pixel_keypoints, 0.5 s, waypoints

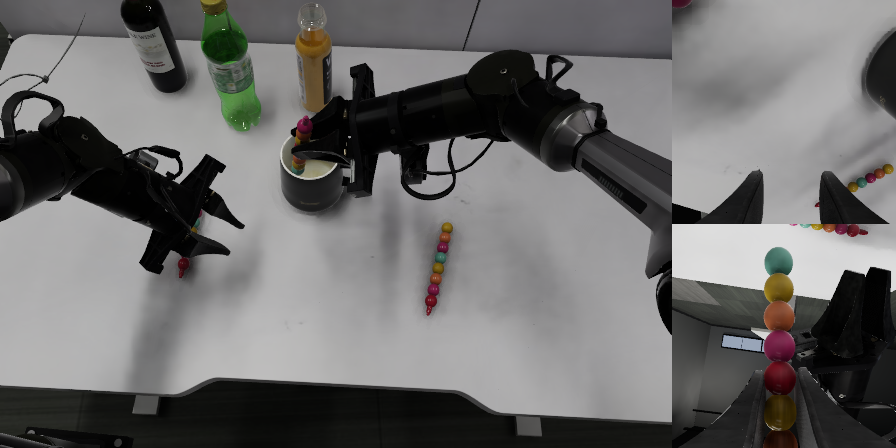R -33 -91 590, -87 12 48, -4 95 -30, 15. L -137 12 653, 53 34 78, 53 -85 1, 29. Camera 703, 0 -43 -90

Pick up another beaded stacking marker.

R571315533485341553481362558 L306486536369519558330538562
